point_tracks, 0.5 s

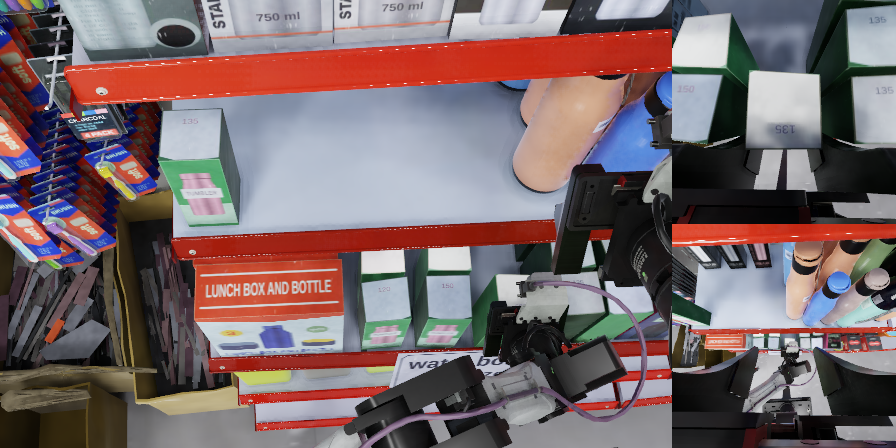R 246 -12 630, -4 -60 80, 100 -4 2, 87. L 270 144 1097, -5 -58 81, 100 -3 4, 58. Camera 884, 0 -38 -93
0: (668.5, 304.2, 0.535)
1: (553.3, 212.3, 0.629)
2: (672.6, 208.0, 0.631)
10: (532.1, 376.3, 0.999)
11: (535.7, 316.7, 1.098)
12: (485.7, 318.5, 1.095)

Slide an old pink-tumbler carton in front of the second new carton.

0: (668.5, 304.2, 0.535)
1: (553.1, 212.3, 0.629)
2: (672.8, 208.0, 0.631)
10: (528.2, 371.7, 1.012)
11: (521.7, 314.0, 1.111)
12: (495.2, 314.8, 1.110)
